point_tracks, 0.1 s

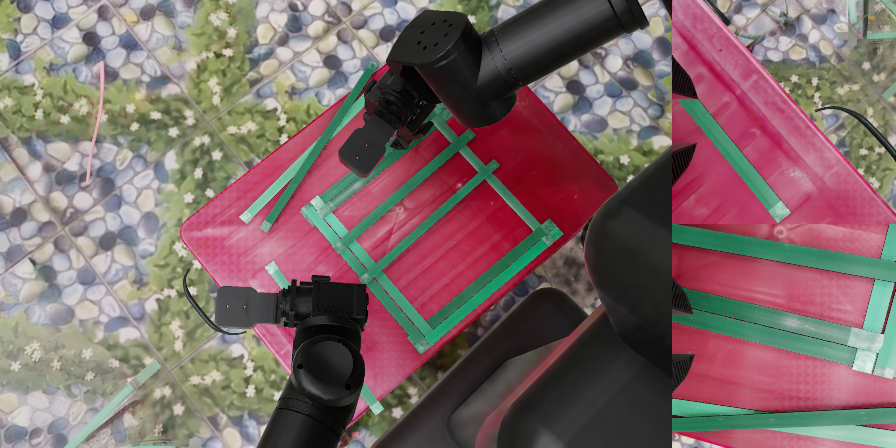R 77 -137 1250, -7 19 98, -80 -59 6, 28. L -29 139 1170, -6 20 98, 6 -98 20, 31. Camera 1230, 0 -23 -97
0: (399.3, 105.3, 1.132)
1: (400.9, 141.4, 1.248)
2: (374.9, 122.5, 1.251)
10: (318.8, 315.9, 1.053)
11: (316.5, 305.4, 1.175)
12: (314.2, 342.1, 1.165)

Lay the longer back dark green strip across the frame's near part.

0: (382.6, 88.7, 1.140)
1: (386.2, 126.0, 1.256)
2: (359.2, 108.0, 1.259)
10: (318.8, 315.9, 1.053)
11: (316.5, 305.1, 1.176)
12: (314.1, 342.5, 1.165)
